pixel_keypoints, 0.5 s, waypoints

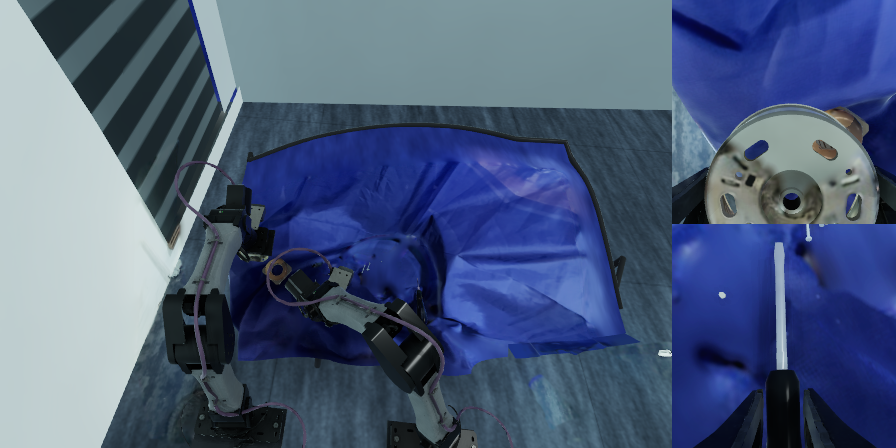R 11 210 1030, 29 5 96, 91 28 -29, 20. L -223 57 985, 1 25 97, 99 10 -4, 77. Camera 1011, 2 -57 -82

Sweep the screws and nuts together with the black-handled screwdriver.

R491630469485613472493613484 L407516500429532500408530499
